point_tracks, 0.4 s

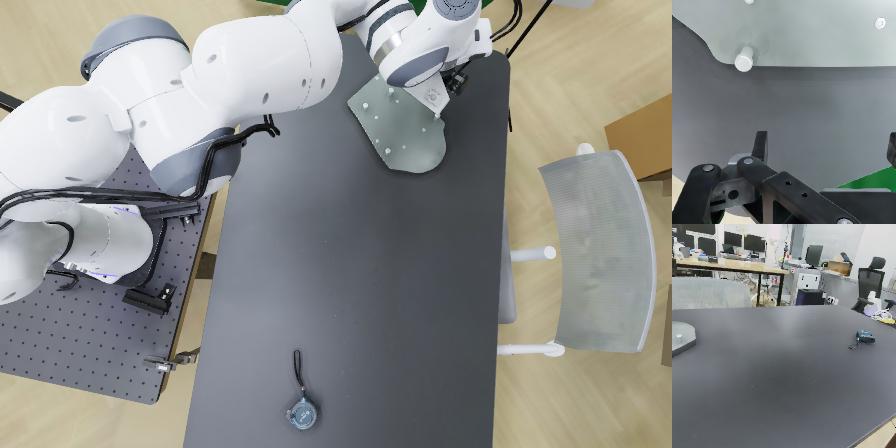R 235 -349 861, 17 -5 99, -76 -64 10, 88. Camera 875, 0 -16 -99
0: (439.3, 59.1, 0.743)
1: (451.0, 92.9, 0.856)
2: (415.9, 66.0, 0.867)

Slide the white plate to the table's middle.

0: (430.2, 68.3, 0.783)
1: (443.2, 99.1, 0.896)
2: (409.3, 73.8, 0.907)
